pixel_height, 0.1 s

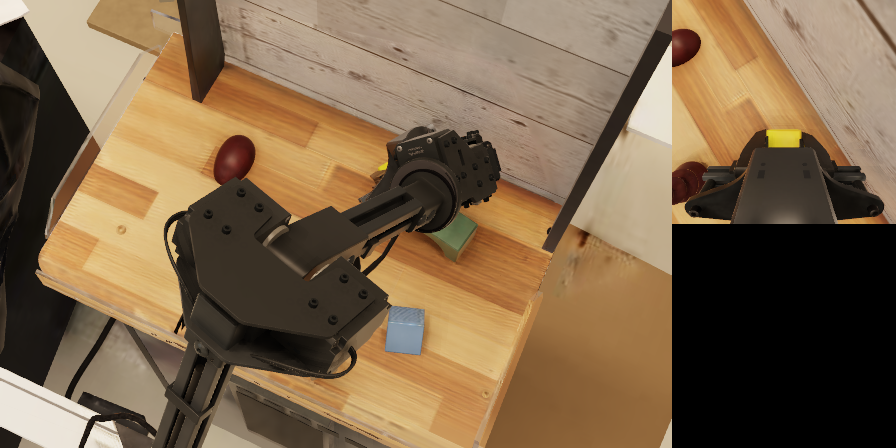R 57 838 366, -23 90 37, 85 0 53, 28. Camera 864, 0 93 36, 100 0 0

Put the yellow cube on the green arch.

R406163058500503500489
